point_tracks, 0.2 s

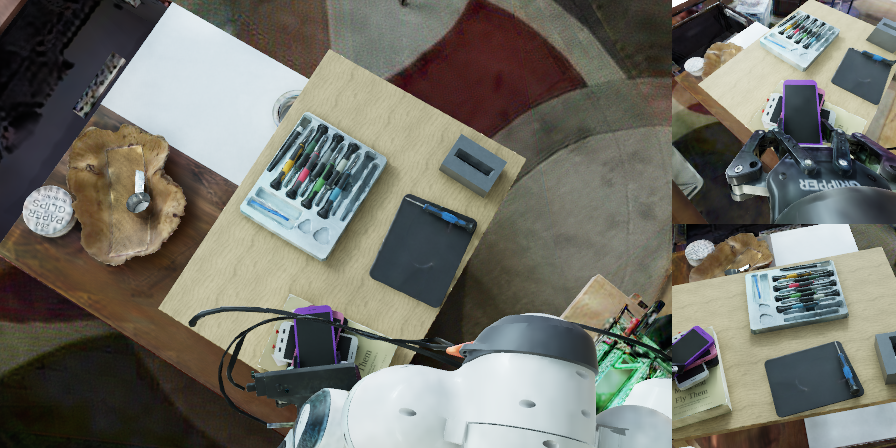R -32 230 1316, -7 -44 89, 100 -9 3, 67. Camera 1643, 0 -24 -97
0: (320.5, 406.5, 1.209)
1: (291.5, 362.8, 1.315)
2: (342.7, 357.7, 1.318)

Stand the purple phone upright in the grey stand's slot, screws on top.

0: (318.0, 399.3, 1.198)
1: (304.4, 353.4, 1.306)
2: (332.0, 352.8, 1.306)
